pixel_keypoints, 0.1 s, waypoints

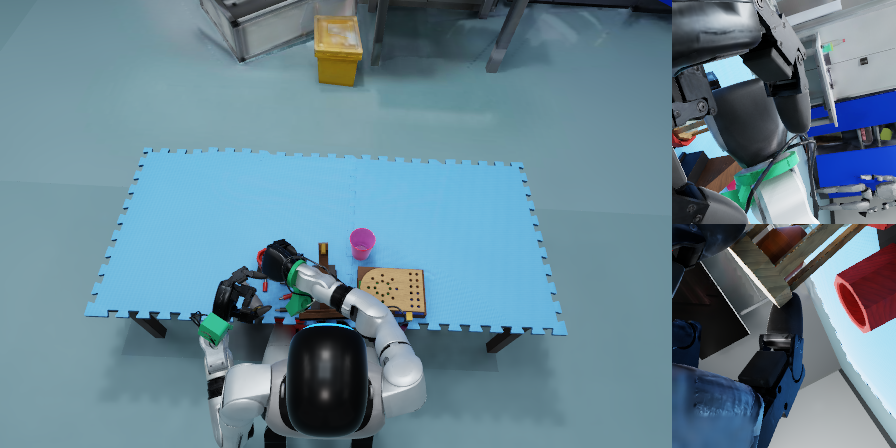R -131 87 1112, 16 -39 91, -99 -1 17, 44, tips 4 61 127, 1 113 121, -42 46 51. L -159 153 929, 99 -14 -1, 14 99 -5, 58, tips -9 -53 130, -10 -120 126, -46 -48 60. Camera 1105, 2 -52 -85

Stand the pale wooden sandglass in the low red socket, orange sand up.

R439583502455551506448550499t500500500i500500500 L377612500432629500427573500t500499500i500502500
